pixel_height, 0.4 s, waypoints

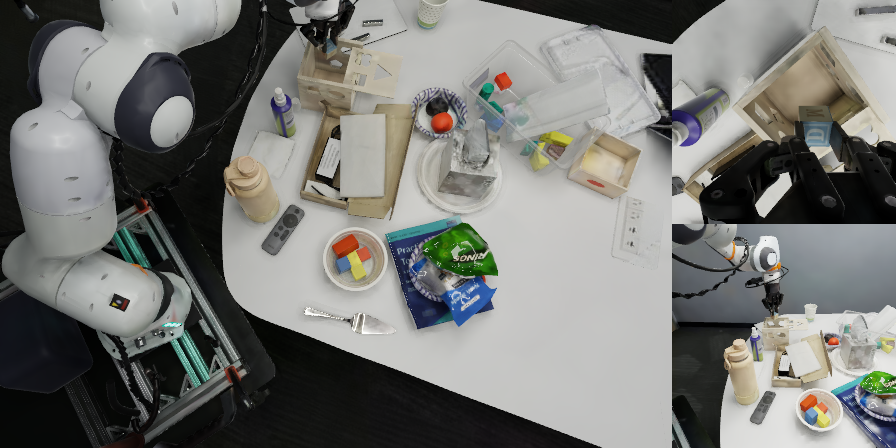R -15 872 697, 0 100 -1, 80 0 60, 29. Camera 1076, 0 96 28, 100 0 0

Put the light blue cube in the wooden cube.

R329057156537500511471
